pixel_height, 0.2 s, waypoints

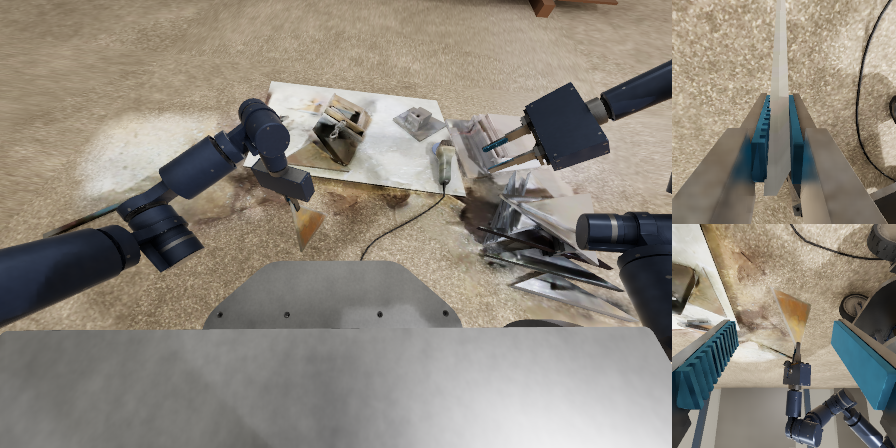R 377 396 370, -64 77 5, -8 0 -100, 58. L -125 599 351, 11 99 -11, 89 -14 -43, 9. Base. Camera 890, 1 90 44, 100 -1 0

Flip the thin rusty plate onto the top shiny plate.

R492158493500500500499 L293206298501501504491 B500500500
